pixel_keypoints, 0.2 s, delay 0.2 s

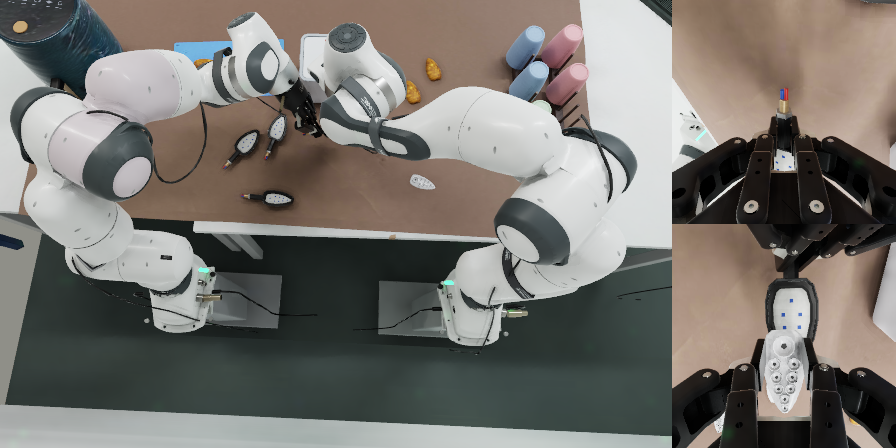R 17 -257 1112, -1 23 97, -1 -97 23, 32. L -51 -250 1169, 44 54 72, 7 -82 57, 15. Camera 1145, 0 -24 -97

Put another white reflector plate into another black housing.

R498318526497359526496348520 L459312500482358496481366504
